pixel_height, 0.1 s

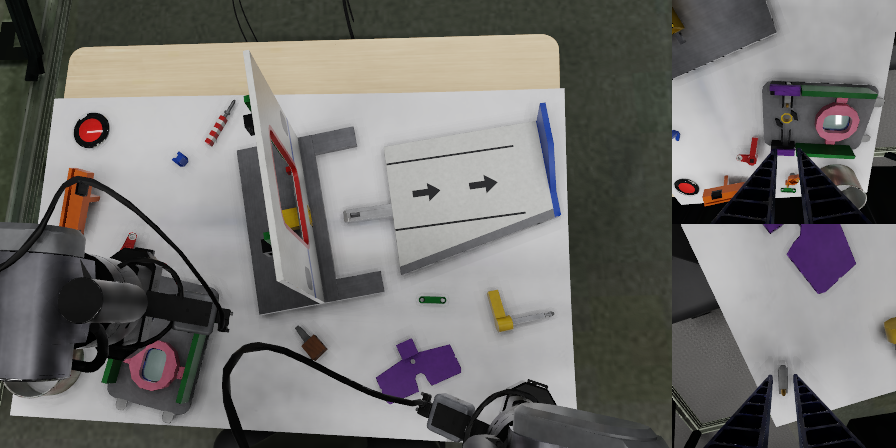R 119 828 -82, -2 100 8, 31 -6 95, 23. L -327 731 60, -4 100 4, -17 4 -98, 22. Camera 856, -13 97 21, 99 13 0

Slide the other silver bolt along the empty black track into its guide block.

R512420022500500500499 L154306125500500500499
